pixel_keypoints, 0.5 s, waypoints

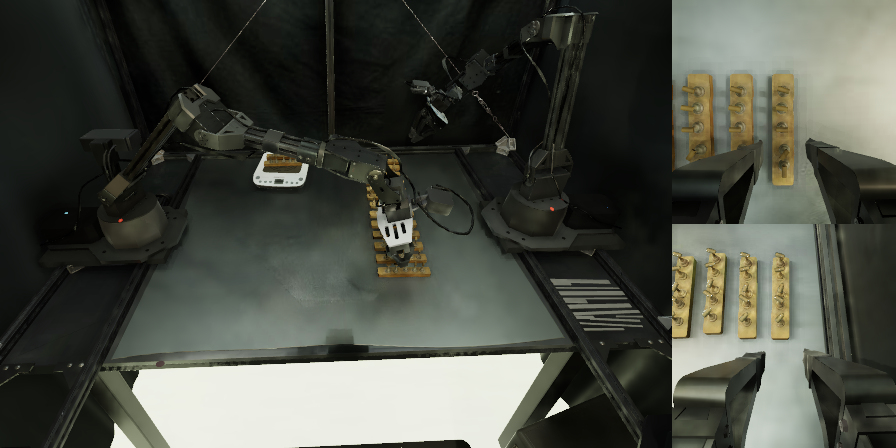R 239 -270 1148, -63 61 48, 0 -62 79, 27. L 137 68 779, 33 74 58, 1 62 -79, 32. Camera 588, -1 -79 -62

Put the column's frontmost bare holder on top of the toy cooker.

R606326500578374503575366497 L550509537564584533560556537
